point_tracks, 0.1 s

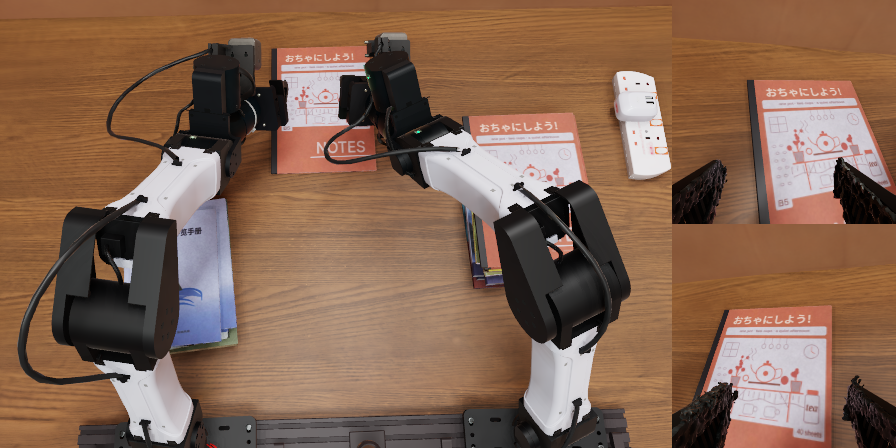R 45 -223 896, -26 -55 79, 96 -9 25, 61. L -115 -216 897, 25 -55 79, 96 6 -27, 61. Camera 897, 0 -32 -95
0: (389.8, 113.2, 0.801)
1: (339.7, 84.0, 0.886)
2: (388.4, 82.7, 0.907)
10: (233.7, 118.6, 0.802)
11: (287.7, 87.9, 0.886)
12: (240.3, 88.2, 0.908)

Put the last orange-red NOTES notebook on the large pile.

0: (390.7, 117.4, 0.836)
1: (341.2, 91.4, 0.922)
2: (388.2, 88.1, 0.943)
10: (246.2, 121.7, 0.833)
11: (295.0, 92.6, 0.921)
12: (247.9, 93.4, 0.940)
